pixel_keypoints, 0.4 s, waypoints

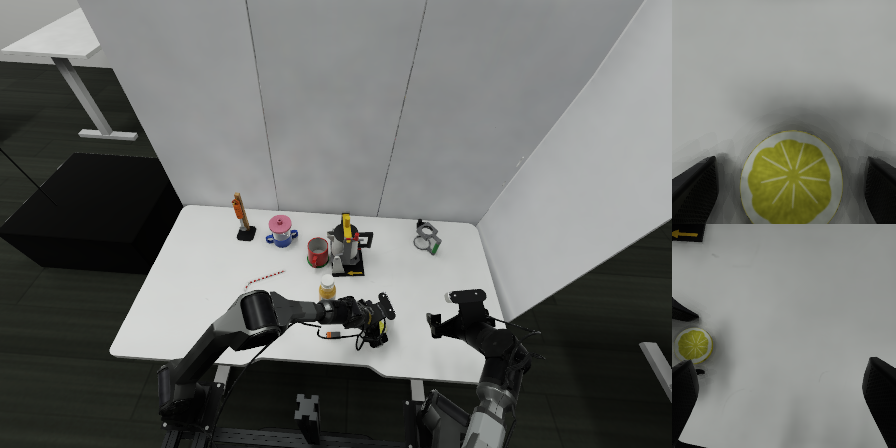R 281 229 755, -12 0 99, 99 -9 12, 91. L 130 317 939, 44 43 79, 32 74 -59, 81. Camera 938, 3 -63 -77

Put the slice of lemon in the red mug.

R640662499590640499633631500 L527639490546664503538636479
